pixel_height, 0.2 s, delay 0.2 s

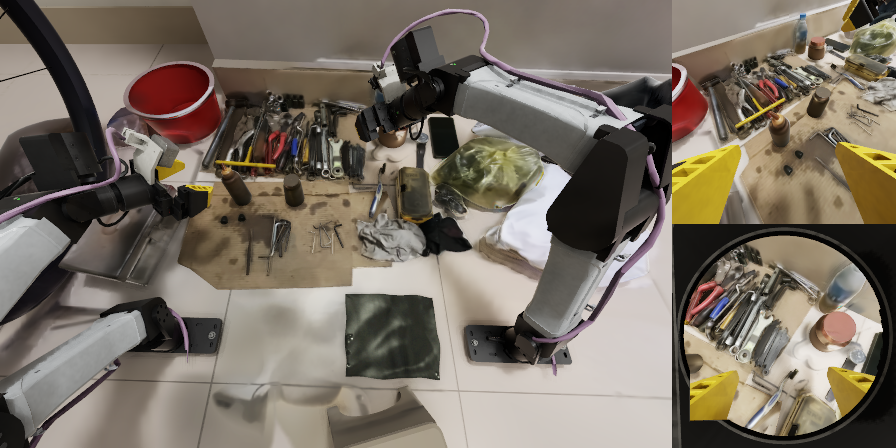R 103 443 498, -30 79 54, 87 0 48, 93. L -300 428 326, 54 53 66, 77 1 -64, 94. Camera 613, -1 89 46, 100 1 0

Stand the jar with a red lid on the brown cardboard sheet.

R403104196503513501501 L188179207497506500501
